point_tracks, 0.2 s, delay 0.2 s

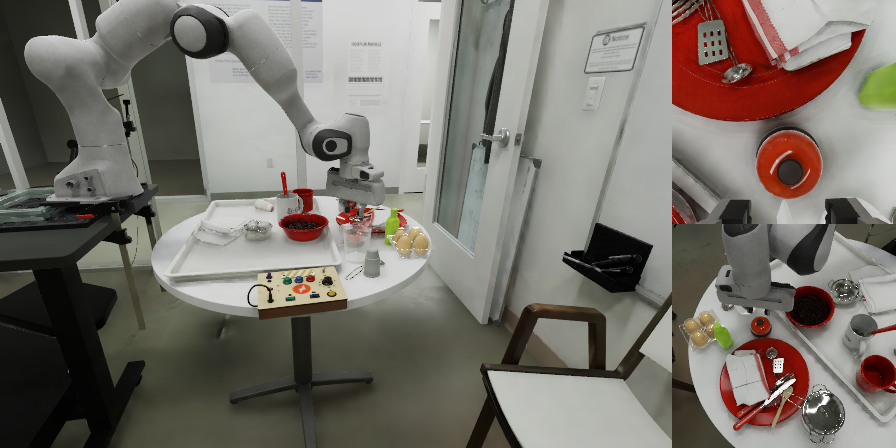R 55 -41 1046, 0 94 35, 78 22 -59, 37. Camera 441, 0 -94 -35
0: (354.2, 172.8, 1.004)
1: (346.3, 209.1, 1.063)
2: (361.0, 212.7, 1.029)

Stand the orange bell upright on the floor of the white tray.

0: (355.2, 183.2, 1.014)
1: (347.1, 218.6, 1.073)
2: (362.0, 222.6, 1.039)
